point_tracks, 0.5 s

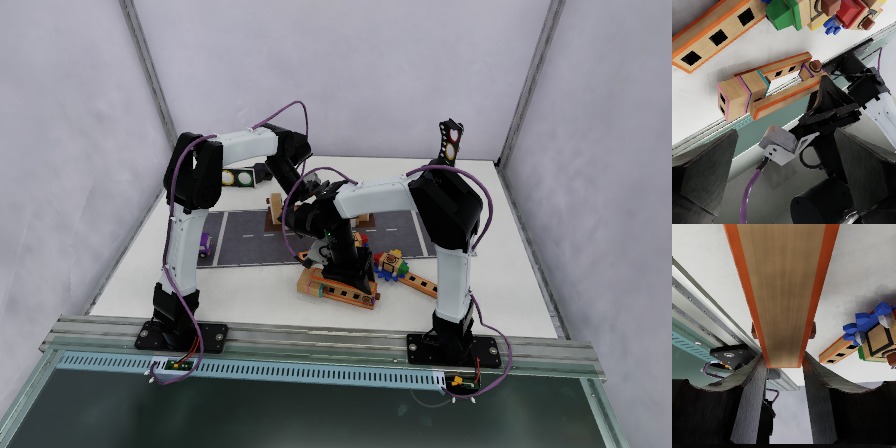R 72 144 933, 20 75 63, 32 -66 68, 31. L -55 1 1000, 54 80 27, 82 -45 -35, 87. Camera 819, -1 -73 -69
0: (358.1, 249.0, 0.858)
1: (363.7, 293.6, 0.916)
2: (369.4, 277.1, 0.951)
10: (286.9, 185.6, 0.968)
11: (331.7, 214.9, 0.981)
12: (297.6, 233.9, 1.019)

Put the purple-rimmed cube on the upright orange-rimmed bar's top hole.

0: (357.6, 248.0, 0.859)
1: (362.0, 294.6, 0.913)
2: (369.1, 274.1, 0.957)
10: (286.9, 185.6, 0.968)
11: (331.7, 214.9, 0.981)
12: (297.5, 233.9, 1.019)
